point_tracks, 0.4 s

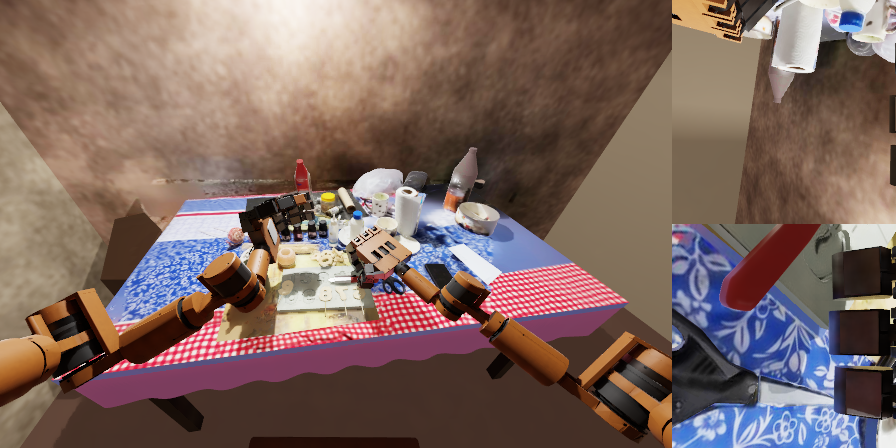R 90 179 799, -1 82 58, -25 56 -79, 44, tips -132 -52 132, -143 -103 131, -121 -131 129, -98 -156 116. L -95 -57 665, 94 -29 -15, 22 20 95, 91, tips -132 48 138, -181 150 125, -158 180 123, -131 205 111. Base. Camera 637, 1 -82 -57
0: (364.4, 249.4, 0.730)
1: (363.1, 268.7, 0.825)
2: (360.1, 282.2, 0.774)
3: (-0.132, -0.052, 0.132)
4: (-0.143, -0.103, 0.131)
5: (-0.121, -0.131, 0.129)
6: (-0.098, -0.156, 0.116)
10: (266.4, 216.8, 0.684)
11: (309.6, 209.4, 0.718)
12: (296.0, 198.6, 0.612)
13: (-0.132, 0.048, 0.138)
14: (-0.181, 0.150, 0.125)
15: (-0.158, 0.180, 0.123)
16: (-0.131, 0.205, 0.111)
base: (0.000, 0.000, 0.000)

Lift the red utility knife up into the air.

0: (364.7, 250.9, 0.734)
1: (363.1, 271.4, 0.823)
2: (360.8, 281.9, 0.784)
3: (-0.133, -0.055, 0.129)
4: (-0.131, -0.092, 0.126)
5: (-0.108, -0.119, 0.124)
6: (-0.085, -0.144, 0.112)
10: (266.4, 216.7, 0.684)
11: (309.5, 209.4, 0.718)
12: (296.0, 198.6, 0.613)
13: (-0.133, 0.048, 0.138)
14: (-0.181, 0.149, 0.125)
15: (-0.159, 0.181, 0.123)
16: (-0.130, 0.204, 0.112)
